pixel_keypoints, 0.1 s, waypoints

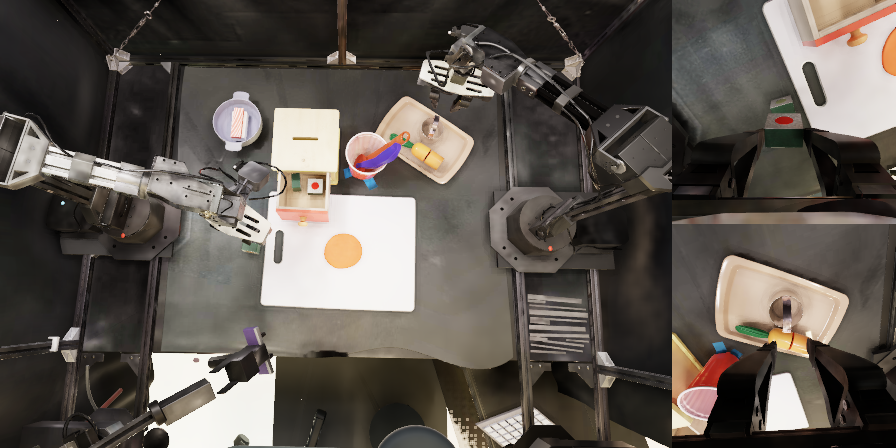R 240 -262 941, 0 20 98, 96 27 -6, 29. L -197 17 897, 3 23 97, 90 42 -13, 35. Camera 1019, -1 -20 -98

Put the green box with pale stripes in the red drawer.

R623280500596319501619329500 L412450482435483483426479480
